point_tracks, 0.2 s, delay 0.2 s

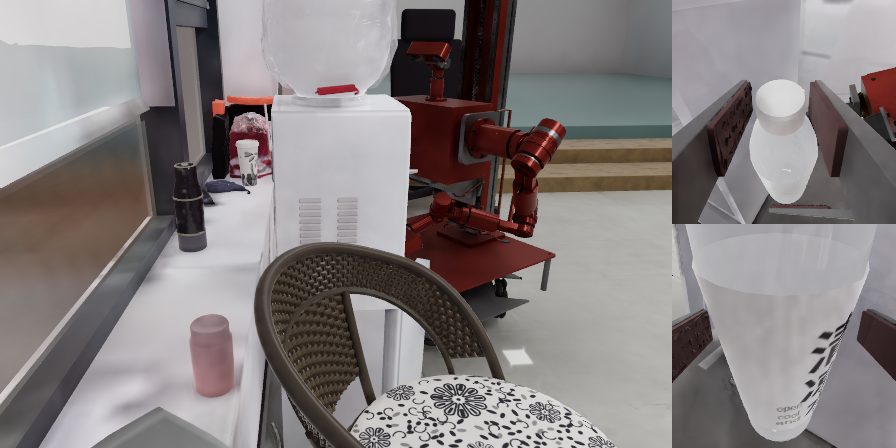R 40 201 1547, 37 61 -70, -84 -10 -54, 90. L 73 97 1526, -82 41 -39, -52 -28 80, 34. Camera 969, 0 -94 -34
0: (334.5, 264.1, 1.631)
1: (364.0, 291.2, 1.576)
2: (333.9, 290.1, 1.518)
10: (392.2, 239.5, 1.573)
11: (355.6, 253.6, 1.548)
12: (365.8, 259.7, 1.504)

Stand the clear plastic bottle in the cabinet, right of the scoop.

0: (333.9, 262.0, 1.637)
1: (363.4, 288.8, 1.583)
2: (333.5, 287.9, 1.524)
10: (392.1, 239.0, 1.571)
11: (357.6, 254.3, 1.536)
12: (363.3, 257.6, 1.512)
